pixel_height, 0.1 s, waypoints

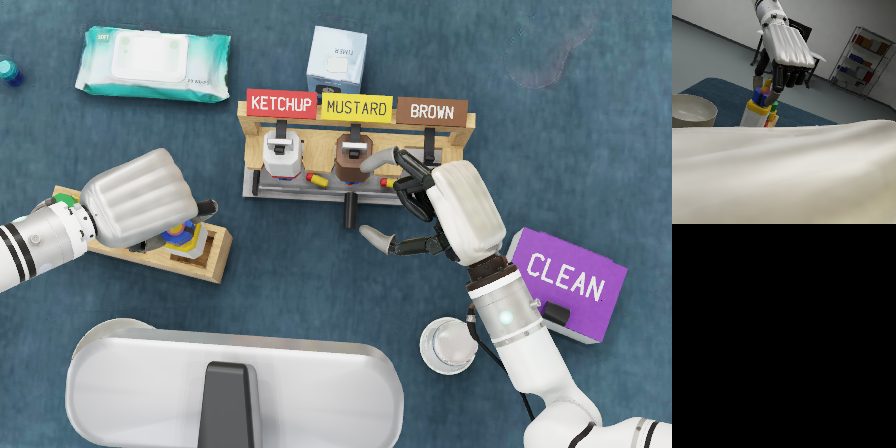R 36 868 186, -100 7 4, 1 -37 93, 58, tips -21 88 129, -33 141 146, -32 81 87, -42 81 67, -56 83 55. L -181 927 167, 17 97 -15, 87 -8 48, 34, tips -3 93 122, 13 127 146, 18 80 84, 35 78 77, 50 82 63. Camera 1124, 0 98 18, 100 0 0

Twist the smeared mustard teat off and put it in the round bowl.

R369201256500500499506t500501499i500500500 L178234172499500502466t500500500
